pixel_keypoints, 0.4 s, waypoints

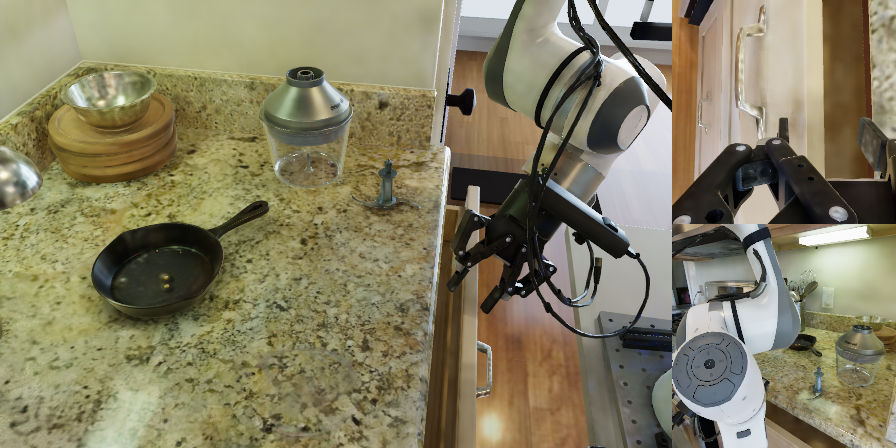R 177 94 782, -55 81 20, -83 -53 -17, 54. Camera 517, 0 -79 -61

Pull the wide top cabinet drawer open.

R693518515665647515622614519
